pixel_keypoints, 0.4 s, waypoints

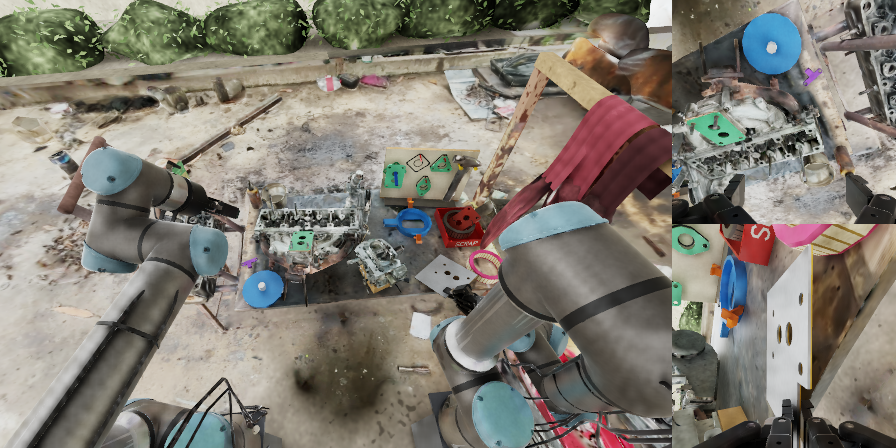R 372 227 958, -54 -19 82, 34 84 42, 9. L -291 -36 745, 20 15 97, -94 -25 23, 82. Camera 924, -2 -63 -77

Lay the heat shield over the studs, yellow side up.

R647617481611591485612598481 L356463500373473499404486501
